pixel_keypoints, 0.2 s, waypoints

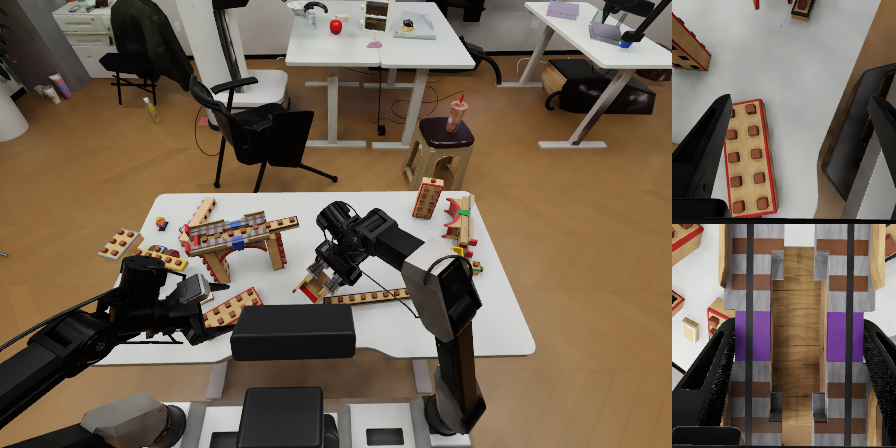R -19 124 758, -36 48 80, 72 69 -9, 72. L -224 172 629, 71 6 71, 42 77 -49, 84. Camera 804, 1 -63 -78

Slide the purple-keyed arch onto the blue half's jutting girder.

R509557462481576460494601458 L330637473404659466391585471
